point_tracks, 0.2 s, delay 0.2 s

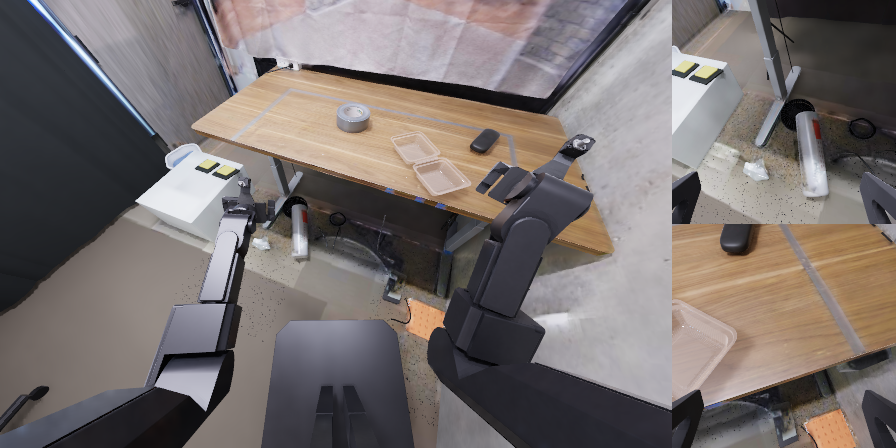R 403 -73 422, 51 -21 83, 76 56 -32, 99. L -271 -74 630, -12 -46 88, 98 6 17, 100. Base. Camera 471, 2 -52 -85
0: (535.0, 196.3, 0.322)
1: (488.1, 178.6, 0.442)
2: (544.8, 205.4, 0.403)
10: (244.1, 217.2, 0.525)
11: (273.7, 203.3, 0.640)
12: (236.1, 200.5, 0.621)
base: (0.000, 0.000, 0.000)

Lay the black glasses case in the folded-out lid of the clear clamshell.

0: (534.8, 196.2, 0.323)
1: (487.9, 178.6, 0.442)
2: (544.6, 205.4, 0.403)
base: (0.020, -0.003, 0.023)
